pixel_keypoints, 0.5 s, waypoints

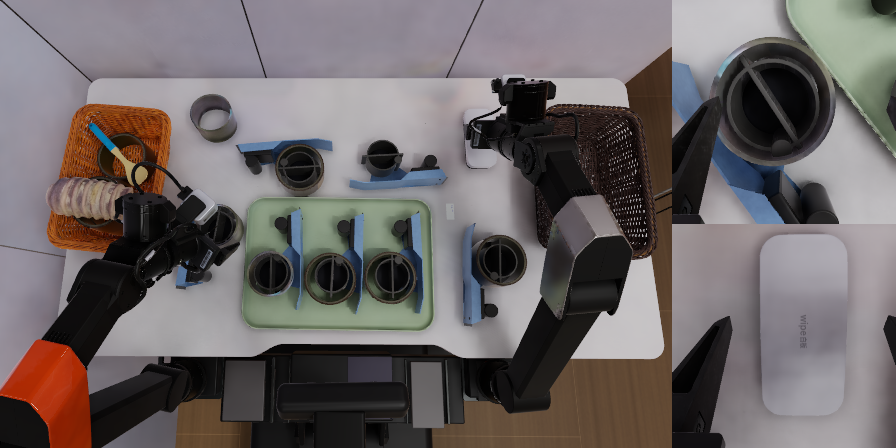R 303 -193 829, 1 -38 92, 100 0 -1, 82. L -221 11 767, 35 -24 90, 78 61 -14, 92. Camera 847, -1 -20 -98

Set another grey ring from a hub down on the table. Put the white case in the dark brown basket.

R673374500623356500677356500 L327530493398529494350471492
